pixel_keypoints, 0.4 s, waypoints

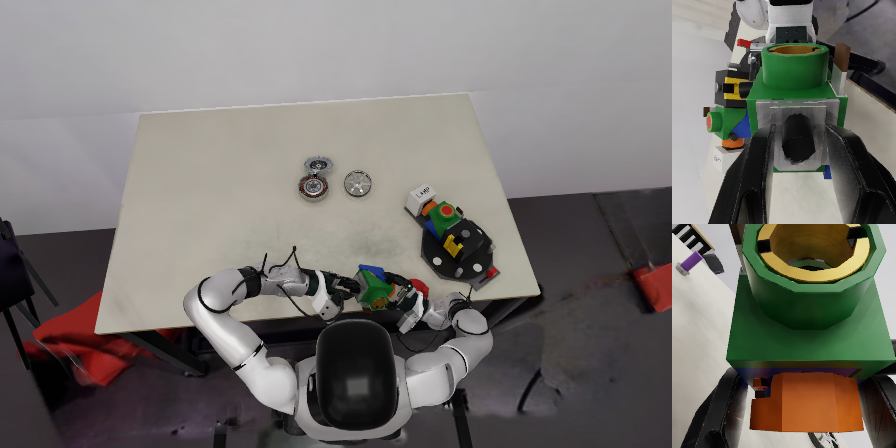R 109 152 996, -88 -47 -8, 46 -76 -46, 63. L 41 155 929, 84 19 51, -46 75 48, 28. Camera 1049, 0 -50 -87

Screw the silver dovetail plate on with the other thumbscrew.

R584623499537604497551576503 L473591497513607495521590499
